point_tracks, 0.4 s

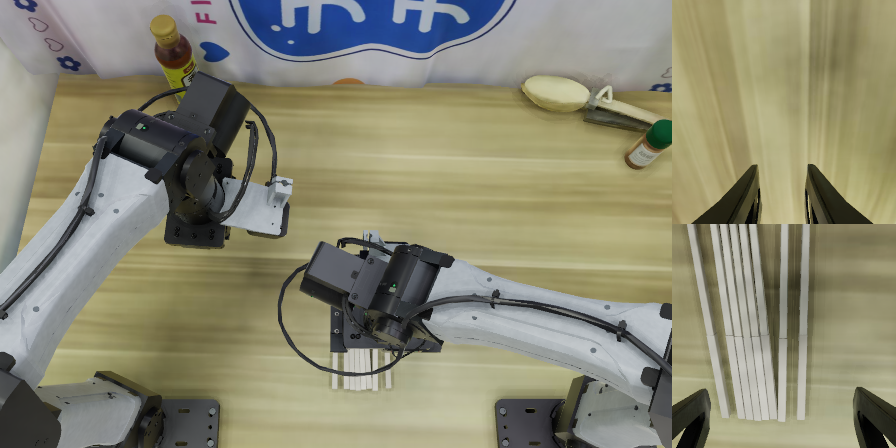R 55 137 794, -5 32 95, 100 2 5, 83. L -152 -8 775, -1 21 98, -7 98 -21, 27. Camera 854, 0 -33 -94
0: (392.0, 314.8, 0.681)
1: (338.8, 331.4, 0.792)
2: (419.0, 331.9, 0.797)
10: (192.0, 192.5, 0.657)
11: (211.1, 235.9, 0.770)
12: (215.4, 198.9, 0.780)

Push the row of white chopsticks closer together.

0: (381.7, 312.1, 0.689)
1: (329.8, 331.1, 0.802)
2: (421.6, 331.2, 0.802)
10: (192.1, 192.2, 0.657)
11: (211.1, 236.2, 0.770)
12: (215.7, 198.2, 0.780)
